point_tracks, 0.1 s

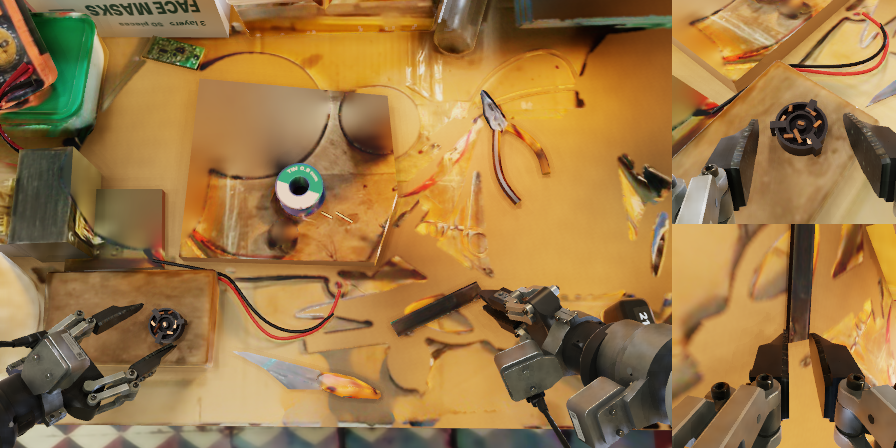R 163 82 820, -41 -19 89, -41 -83 -37, 16. L -192 110 805, 62 -33 71, 66 71 -25, 52. Camera 845, -6 -28 -96
0: (565.6, 338.0, 0.713)
1: (494.7, 314.5, 0.827)
2: (483.1, 287.6, 0.813)
10: (50.1, 384.7, 0.720)
11: (172.7, 355.2, 0.796)
12: (131.4, 304.3, 0.814)

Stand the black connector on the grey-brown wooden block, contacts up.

0: (580.0, 348.9, 0.688)
1: (505.0, 324.1, 0.801)
2: (492.9, 295.7, 0.788)
10: (27.0, 390.4, 0.688)
11: (157.5, 359.2, 0.764)
12: (114.1, 305.3, 0.782)
